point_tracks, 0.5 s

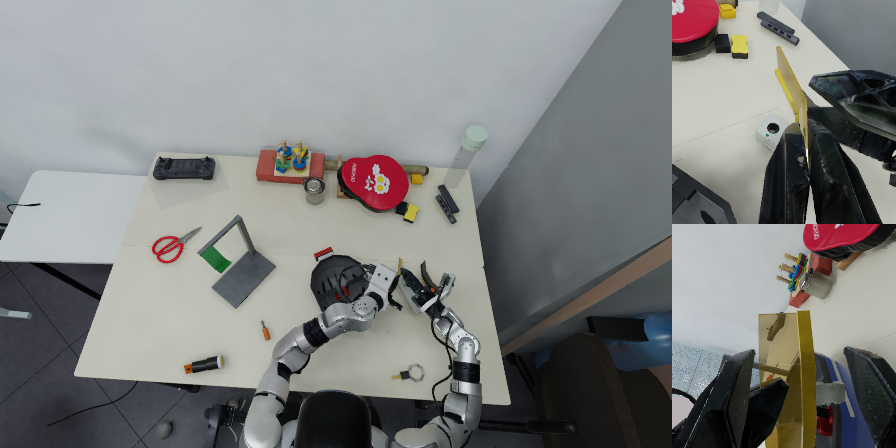R 187 132 946, -54 -71 46, 35 31 88, 55. L 157 142 933, 60 -41 69, 79 43 -43, 3. Camera 1061, 2 -49 -87
0: (435.7, 309.9, 0.890)
1: (403.2, 270.5, 0.913)
2: (408.2, 275.8, 0.978)
10: (371.2, 303.1, 0.851)
11: (399.2, 279.8, 0.928)
12: (391.6, 275.4, 0.939)

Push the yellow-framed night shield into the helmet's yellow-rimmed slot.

0: (448.6, 331.4, 0.878)
1: (413.8, 292.0, 0.904)
2: (423.0, 292.8, 0.967)
10: (371.3, 303.0, 0.850)
11: (398.7, 279.4, 0.929)
12: (392.1, 275.7, 0.938)
